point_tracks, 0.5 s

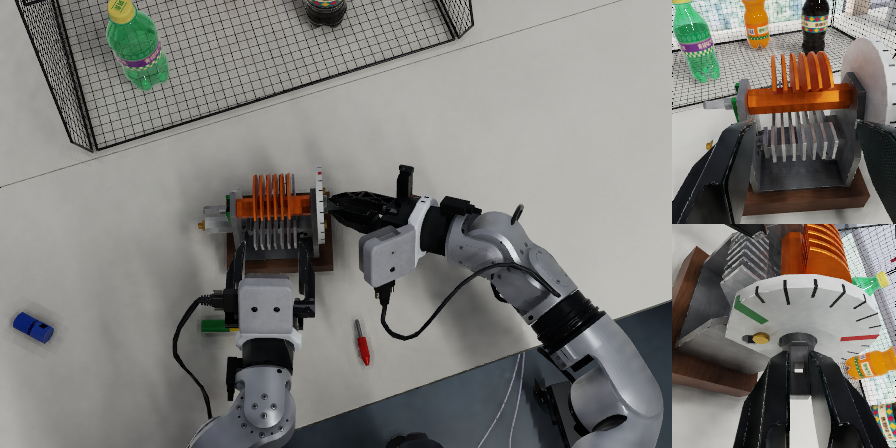R 3 -19 853, -89 -23 41, -3 -84 -54, 10. L -66 29 818, -1 -86 51, 100 2 5, 55. Camera 917, 0 -31 -95
0: (443.7, 231.7, 0.804)
1: (339.3, 218.0, 0.861)
2: (338.4, 194.2, 0.845)
10: (267.8, 362.6, 0.757)
11: (308.2, 253.0, 0.820)
12: (235.6, 251.7, 0.816)

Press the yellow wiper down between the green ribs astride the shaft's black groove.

0: (443.7, 231.7, 0.804)
1: (339.2, 214.1, 0.858)
2: (338.6, 198.2, 0.847)
10: (168.5, 365.2, 0.751)
11: (255.9, 299.9, 0.835)
12: (202.1, 264.7, 0.834)
